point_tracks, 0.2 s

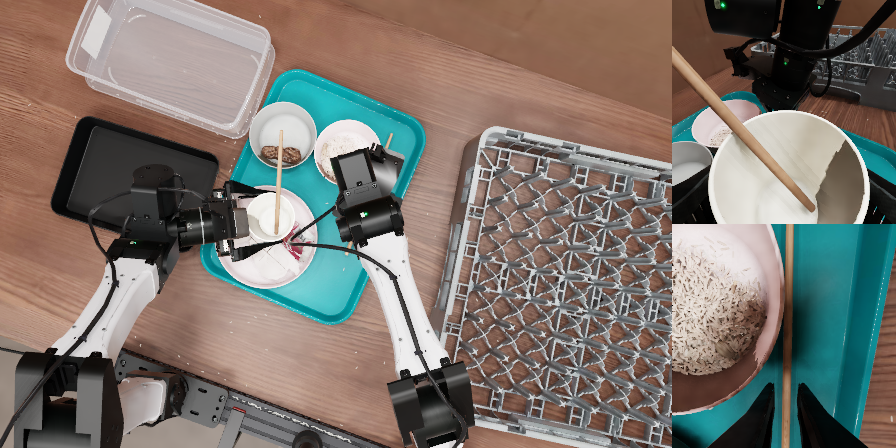R 56 -43 999, 6 -17 98, 94 34 0, 18. L -103 -9 896, 96 -11 28, 13 99 -6, 75. Camera 1034, 0 -6 -100
0: (366.9, 209.8, 0.882)
1: (357.4, 196.0, 0.999)
2: (377.5, 203.3, 0.999)
10: (194.1, 226.3, 0.863)
11: (274.9, 247.5, 0.893)
12: (267.6, 188.8, 0.899)

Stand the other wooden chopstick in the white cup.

0: (365.9, 212.3, 0.904)
1: (356.7, 200.6, 1.023)
2: (376.9, 208.2, 1.022)
10: (194.1, 226.2, 0.863)
11: (274.7, 245.8, 0.893)
12: (267.8, 190.2, 0.899)
